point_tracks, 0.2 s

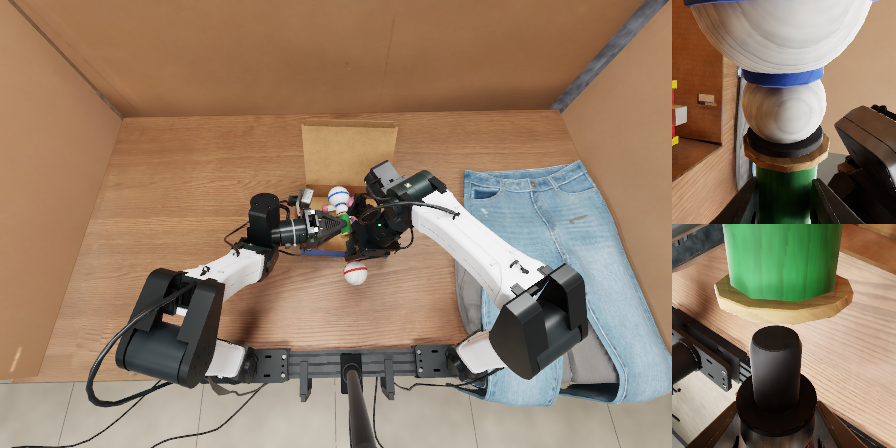R 40 71 679, -51 55 66, 81 6 58, 30. L 12 6 711, 96 -11 25, 19 -41 -89, 25. Camera 826, -1 -36 -93
0: (387.9, 226.5, 0.600)
1: (345.3, 256.3, 0.664)
2: (362.8, 256.3, 0.693)
10: (289.6, 232.5, 0.681)
11: (343.4, 222.5, 0.691)
12: (339.5, 230.2, 0.731)

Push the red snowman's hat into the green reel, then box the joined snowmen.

0: (387.9, 226.5, 0.599)
1: (347.1, 256.3, 0.667)
2: (360.9, 256.3, 0.690)
10: (289.6, 232.6, 0.681)
11: (342.9, 223.5, 0.696)
12: (339.9, 229.4, 0.726)
